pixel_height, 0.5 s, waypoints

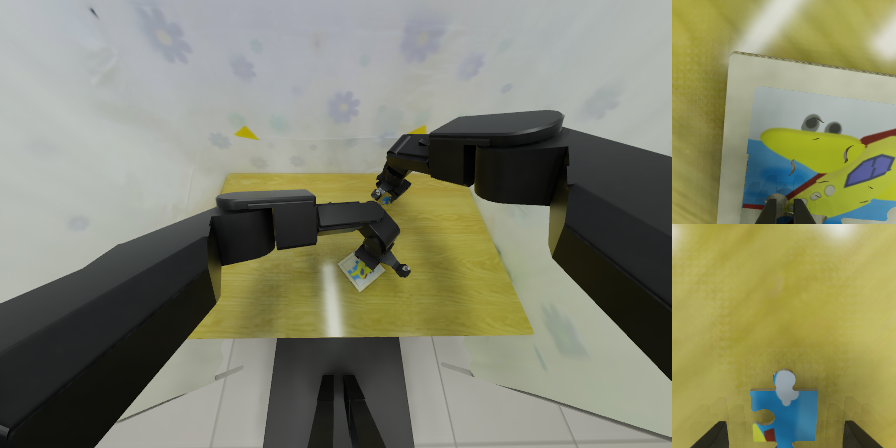R 202 565 440, 1 100 0, -68 0 73, 45. L 110 567 194, -3 100 -2, -68 -4 -73, 6. Base. Camera 596, 1 87 49, 100 -1 0

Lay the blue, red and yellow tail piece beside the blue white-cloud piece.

R388197030500500500501 L335228050501519493497 B500500500
